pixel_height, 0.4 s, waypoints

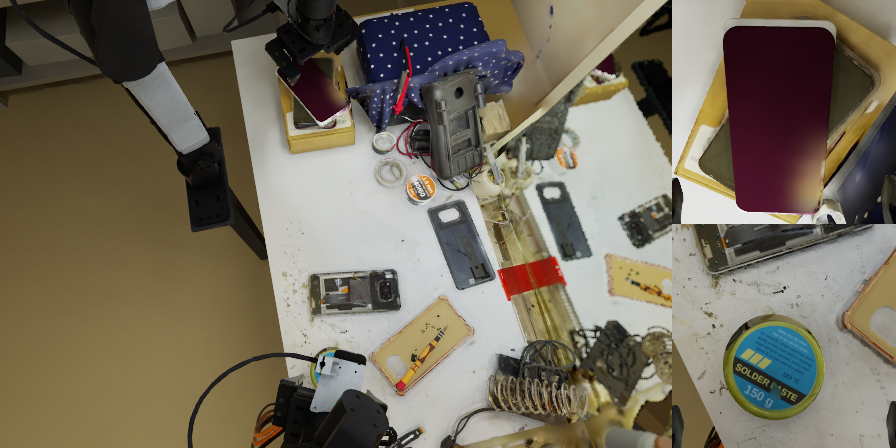R -4 638 -71, 10 90 43, 97 0 -22, 98. L -40 593 464, -9 99 8, 78 2 62, 98. Camera 743, 0 96 28, 100 0 0

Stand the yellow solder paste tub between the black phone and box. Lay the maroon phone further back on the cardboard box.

R332372040497503502500 L311079102489502492500
